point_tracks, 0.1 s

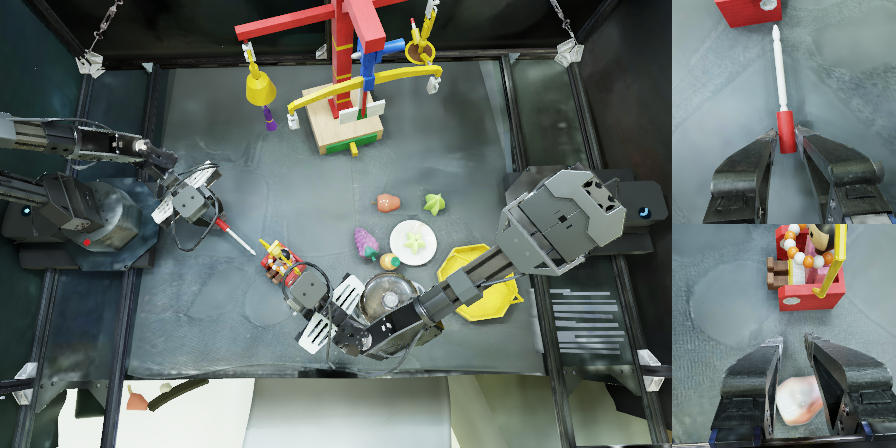R -58 141 779, -55 -21 81, 63 -74 23, 17. L -248 -6 829, 46 58 68, -68 72 -15, 13. Camera 828, 0 -29 -96
0: (340.3, 319.8, 0.682)
1: (300.7, 302.4, 0.775)
2: (312.8, 287.6, 0.783)
10: (177.0, 184.7, 0.748)
11: (212.8, 226.9, 0.826)
12: (224.1, 215.8, 0.831)

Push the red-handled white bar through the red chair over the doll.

0: (340.4, 319.7, 0.682)
1: (300.9, 302.2, 0.775)
2: (312.8, 287.7, 0.783)
10: (177.0, 184.9, 0.746)
11: (215.2, 225.3, 0.825)
12: (222.1, 218.5, 0.828)
